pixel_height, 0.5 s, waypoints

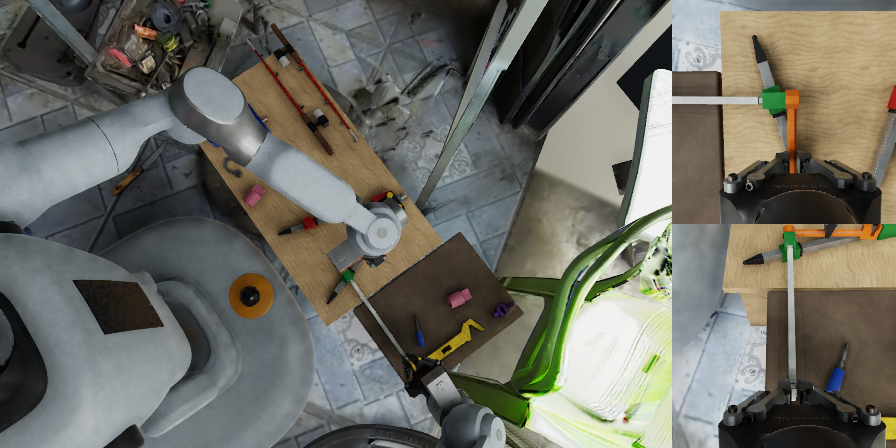R 158 1230 -34, -28 88 40, 82 0 57, 7. L 70 1231 196, 0 100 1, -58 -1 81, 9. Camera 1424, 0 98 21, 100 0 0

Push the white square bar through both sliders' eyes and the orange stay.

R401351194500500500493 L364254193500500500491
